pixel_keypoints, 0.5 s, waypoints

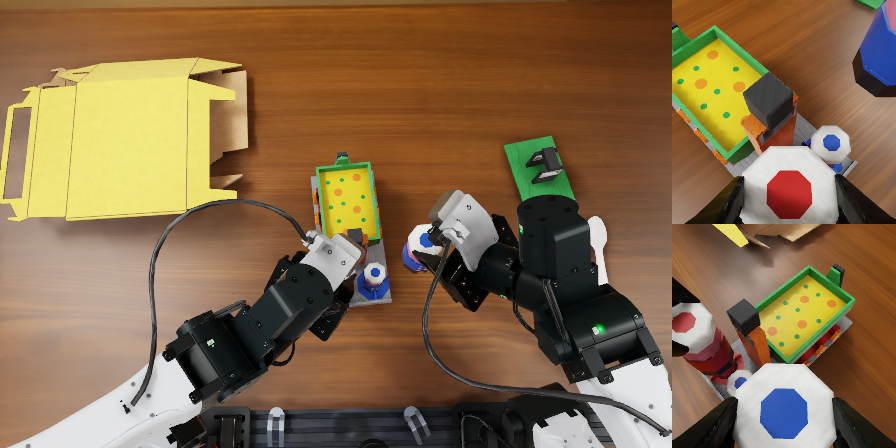R 122 25 722, -60 -26 76, 62 -74 24, 44. L 0 63 770, 47 -35 81, 78 59 -19, 44. Camera 917, 0 -31 -95

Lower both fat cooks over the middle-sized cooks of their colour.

R673575500583553502608506498 L454637518516591518485555514
